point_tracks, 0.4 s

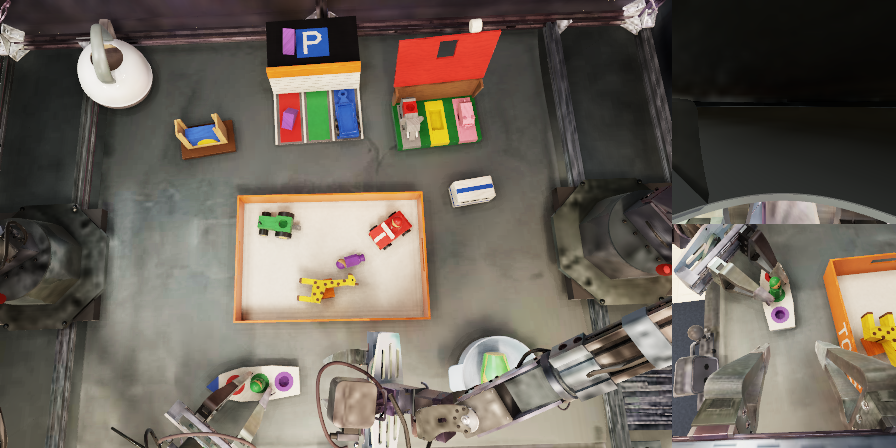R -9 222 606, -74 10 67, 6 -98 20, 48. L -122 247 656, 60 -68 42, -79 -59 15, 31. Camera 725, -2 -22 -98
0: (401.0, 396.2, 0.526)
1: (327.9, 407.3, 0.599)
2: (330.8, 356.7, 0.613)
10: (198.3, 458.1, 0.605)
11: (243.2, 375.4, 0.659)
12: (268.5, 397.1, 0.652)

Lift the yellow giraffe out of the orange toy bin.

0: (395.8, 381.6, 0.521)
1: (329.5, 389.1, 0.606)
2: (323.2, 341.9, 0.603)
10: (198.3, 458.2, 0.605)
11: (243.1, 375.3, 0.659)
12: (268.7, 397.2, 0.652)
